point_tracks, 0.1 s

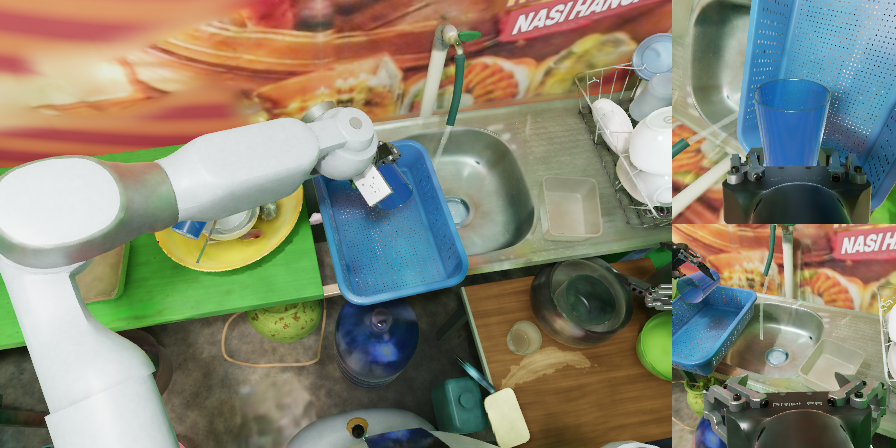R 496 55 746, -41 -36 84, 86 -46 22, 102. L 88 -107 907, 29 1 96, -80 55 24, 62. Camera 1034, 0 -43 -90
0: (718.4, 293.0, 0.646)
1: (610.3, 275.0, 0.733)
2: (663.1, 240.1, 0.760)
10: (366.1, 162.3, 0.792)
11: (363.3, 182.6, 0.917)
12: (396.9, 158.8, 0.897)

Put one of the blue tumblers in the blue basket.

10: (374.0, 169.6, 0.817)
11: (377.2, 182.1, 0.938)
12: (394.2, 170.6, 0.928)
